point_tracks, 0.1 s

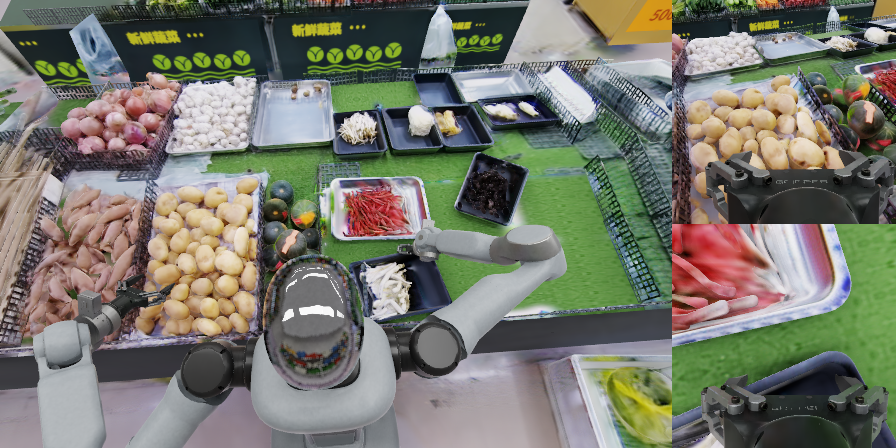R 311 125 1415, 3 24 97, 98 18 -7, 102. L -518 159 1027, 24 -36 90, 96 23 -16, 102. Camera 1237, -1 -53 -85
0: (419.1, 250.0, 1.299)
1: (398.1, 252.1, 1.420)
2: (428.2, 257.7, 1.411)
10: (127.6, 301.2, 0.919)
11: (177.7, 283.7, 1.017)
12: (141.3, 273.2, 1.037)

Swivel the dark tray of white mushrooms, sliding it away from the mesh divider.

0: (427.2, 248.3, 1.302)
1: (405.7, 251.0, 1.423)
2: (436.0, 255.6, 1.414)
